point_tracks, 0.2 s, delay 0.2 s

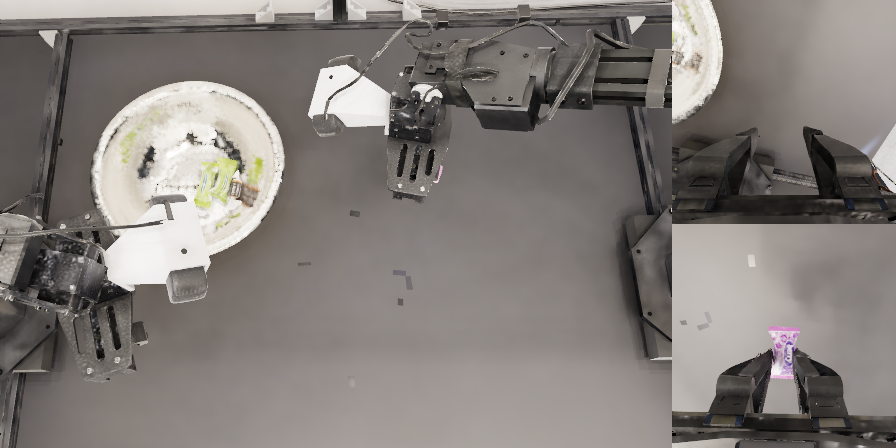R 100 -71 747, 4 32 95, 22 -93 30, 17. L -207 90 614, 10 33 94, 31 89 -34, 43. Camera 787, -2 -32 -95
0: (425.9, 120.2, 0.633)
1: (413.9, 180.1, 0.741)
2: (419.0, 153.6, 0.752)
10: (73.1, 284.5, 0.501)
11: (139.4, 341.4, 0.603)
12: (127.4, 283.3, 0.624)

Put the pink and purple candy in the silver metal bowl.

0: (426.0, 120.1, 0.633)
1: (414.3, 178.3, 0.742)
2: (418.7, 155.4, 0.752)
10: (84.4, 310.0, 0.493)
11: (139.4, 362.3, 0.597)
12: (129.2, 301.1, 0.617)
